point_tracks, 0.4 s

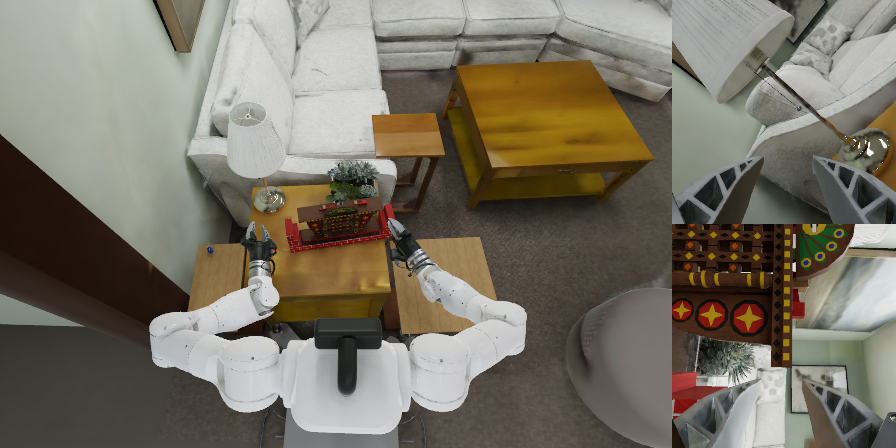R 214 -7 1339, -49 -76 43, -1 -49 -87, 37. L -294 11 1320, -15 -84 53, 66 31 69, 36. Camera 1389, -1 -50 -87
0: (410.9, 247.0, 1.287)
1: (391.4, 225.8, 1.364)
2: (393.4, 218.4, 1.314)
10: (258.8, 255.3, 1.257)
11: (263.6, 229.3, 1.339)
12: (251.4, 224.7, 1.301)

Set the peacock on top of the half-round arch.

0: (410.9, 247.0, 1.287)
1: (391.5, 225.8, 1.364)
2: (393.4, 218.4, 1.314)
10: (247.5, 256.2, 1.259)
11: (250.8, 230.8, 1.344)
12: (236.9, 227.9, 1.309)
